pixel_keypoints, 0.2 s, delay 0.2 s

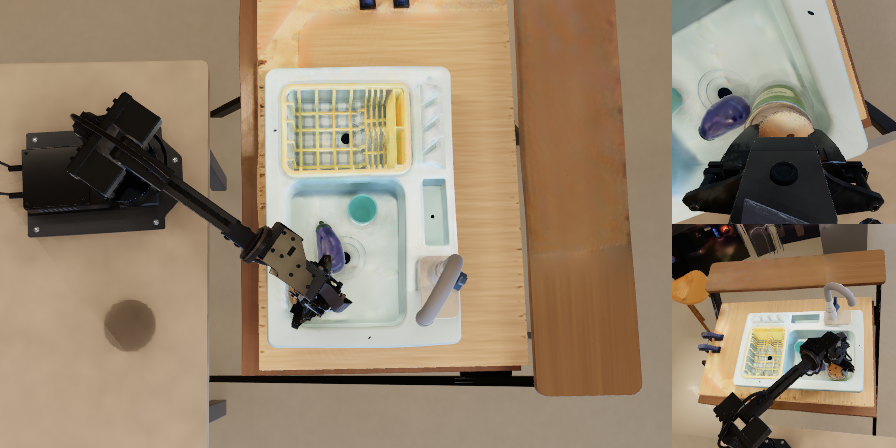R -33 94 1150, -1 17 99, -42 89 -15, 41. Camera 1229, 0 -16 -99

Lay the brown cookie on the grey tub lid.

R474592500488566501464642500
